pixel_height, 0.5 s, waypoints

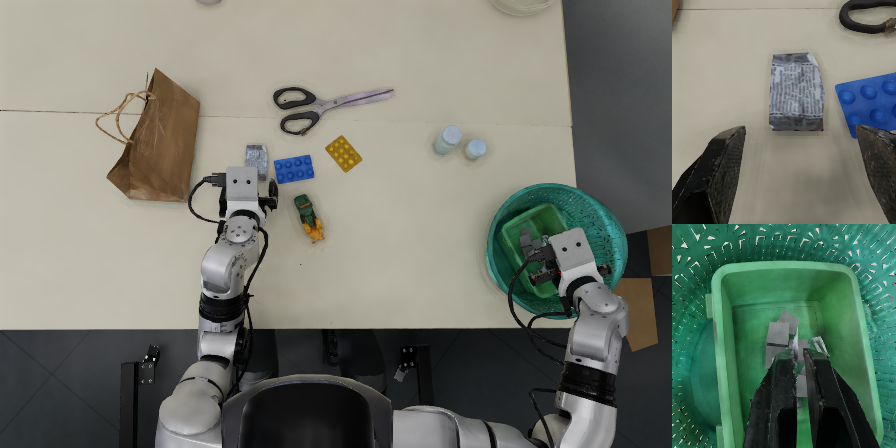R 408 755 85, 0 79 61, 91 -25 33, 3. L -99 811 210, 1 66 75, 100 -1 -1, 61. Camera 855, 6 98 17, 100 -6 0

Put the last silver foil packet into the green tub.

R540251065487504487497 L252183044500500500501
